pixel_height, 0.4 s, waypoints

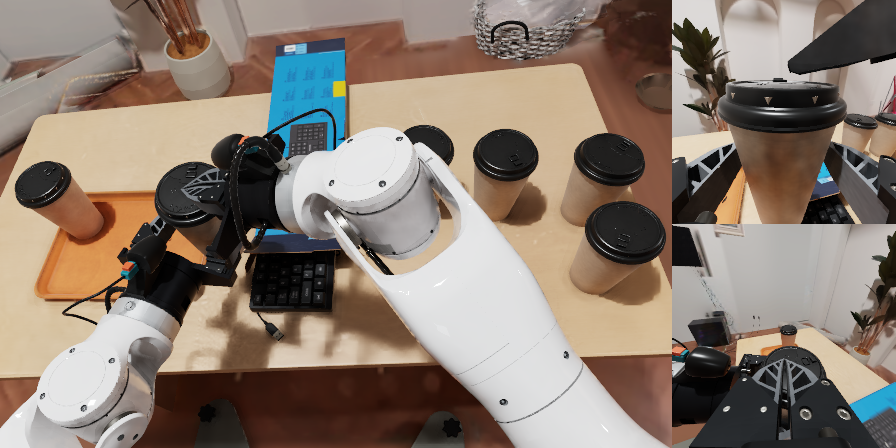R -219 422 314, -89 32 33, 35 -2 94, 3. L -231 497 340, 25 15 96, 97 1 -25, 75. Camera 703, -11 84 52, 99 13 0

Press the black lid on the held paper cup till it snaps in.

R199201267498500498499 L209210210501500499490
